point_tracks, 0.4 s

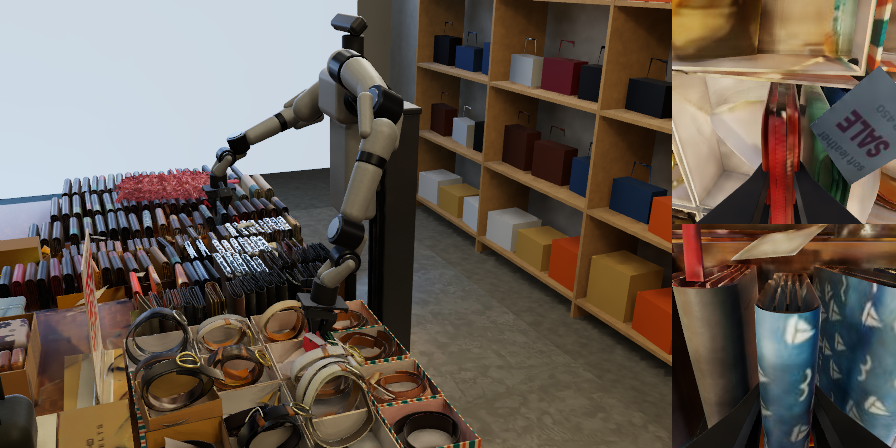R -385 -39 2297, 0 94 34, -93 13 -35, 29. L -47 248 1502, -20 94 27, 93 10 35, 11. Base. Camera 830, 0 -94 -34
0: (218.4, 177.8, 2.256)
1: (227.7, 211.6, 2.305)
2: (213.3, 213.3, 2.288)
10: (325.7, 287.6, 1.469)
11: (321.4, 338.2, 1.507)
12: (307.9, 337.6, 1.496)
base: (0.000, 0.000, 0.000)

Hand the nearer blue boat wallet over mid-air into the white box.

0: (218.0, 177.2, 2.255)
1: (227.2, 211.1, 2.305)
2: (212.8, 212.8, 2.288)
10: (326.0, 287.9, 1.470)
11: (319.4, 338.4, 1.506)
12: (310.7, 338.0, 1.499)
